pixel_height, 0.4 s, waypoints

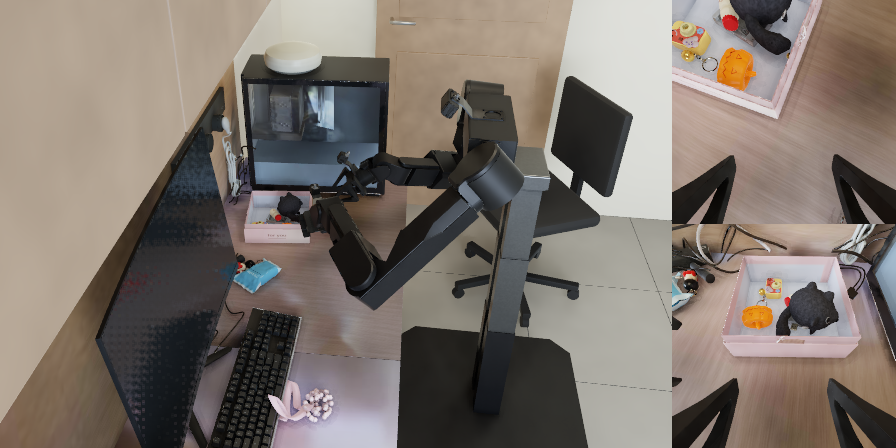R -1 1091 1762, -82 57 0, 0 0 100, 70. L -55 1133 1628, -21 80 57, 94 1 35, 74. Camera 1217, 0 56 83, 100 0 0

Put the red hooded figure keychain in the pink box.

R336193126500500500501 L356258059470475484501
